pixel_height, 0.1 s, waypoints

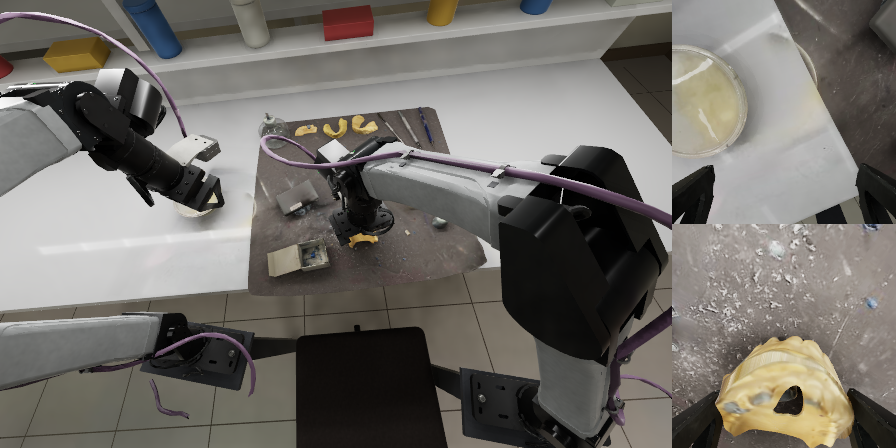R 18 534 226, -1 100 1, 92 0 39, 67. L -300 419 266, 7 99 15, 91 0 -42, 79. Camera 557, -6 91 42, 100 7 0

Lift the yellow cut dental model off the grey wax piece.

R361234010497501497494 L202196138500500500501
